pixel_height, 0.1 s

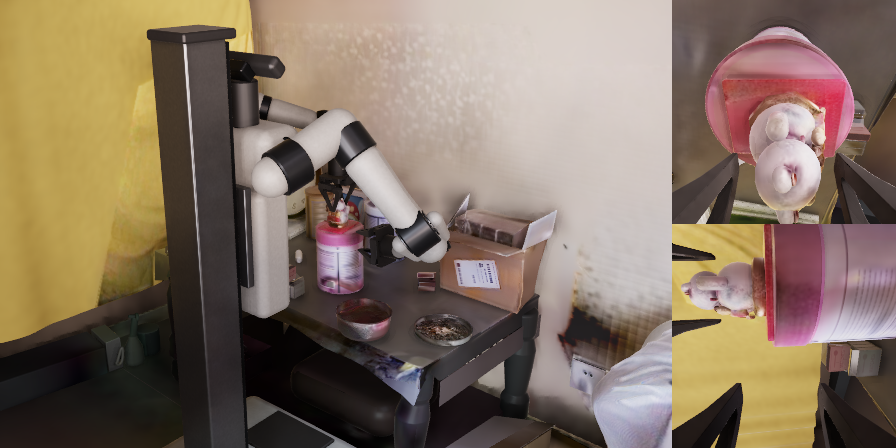R 67 723 1852, -71 12 70, 10 99 -7, 48. L 7 659 1965, 0 100 0, -50 0 -87, 61. Camera 905, 0 34 94, 100 0 0

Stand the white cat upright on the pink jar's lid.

R360243183499501500499 L339200259501500500501
